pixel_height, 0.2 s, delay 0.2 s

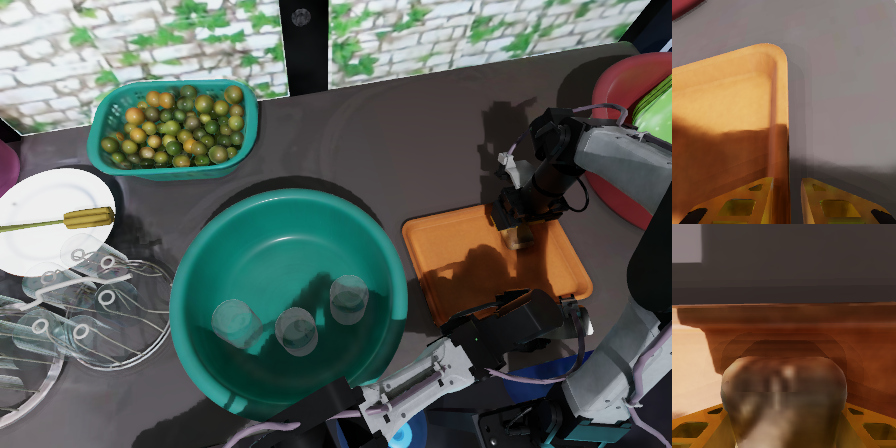R 352 674 326, -3 100 -6, 98 4 21, 46. L 368 683 157, 77 53 36, 23 30 -93, 12. Camera 700, 0 90 43, 100 0 0

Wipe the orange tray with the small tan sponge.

R543215026500497497494 L538311012501501502494
